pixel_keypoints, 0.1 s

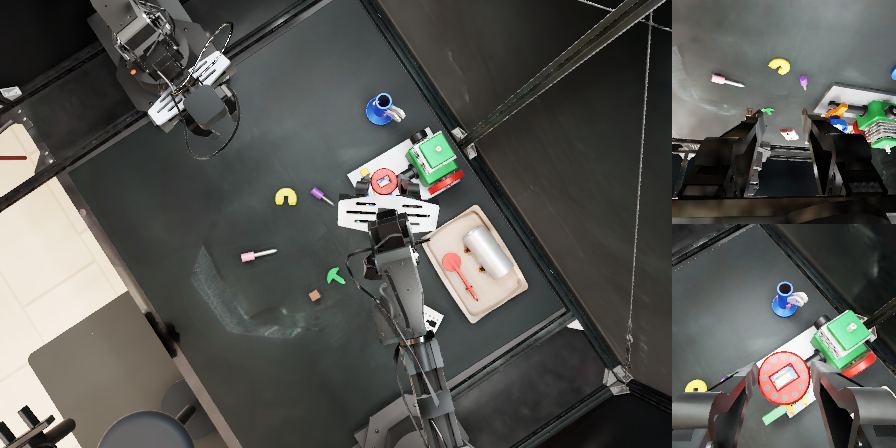R 80 -73 825, 4 -52 85, 100 6 -1, 45. L -193 -171 865, 39 46 80, 72 -69 4, 32. Camera 1059, 0 -4 -100

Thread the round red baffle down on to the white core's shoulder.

R552490513542436512554437512 L345282500401336500377370500
